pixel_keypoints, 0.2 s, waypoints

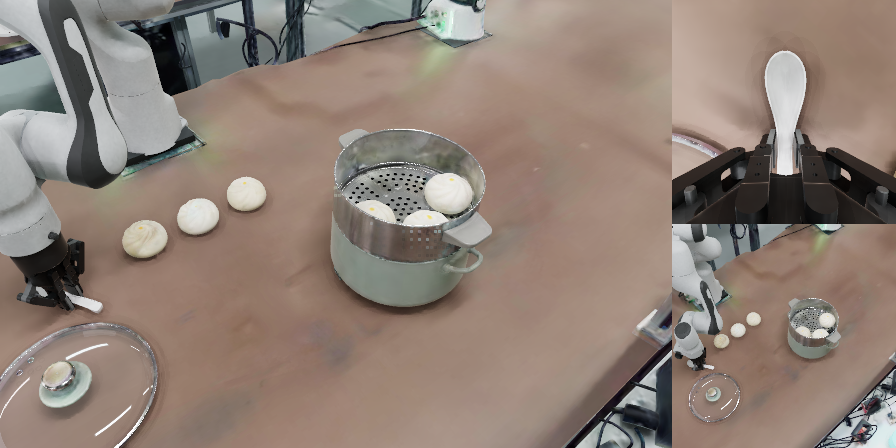R -452 122 840, -1 69 72, 29 -69 66, 16. Camera 718, 1 -69 -72

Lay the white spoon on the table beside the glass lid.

R205536498223628486248583510
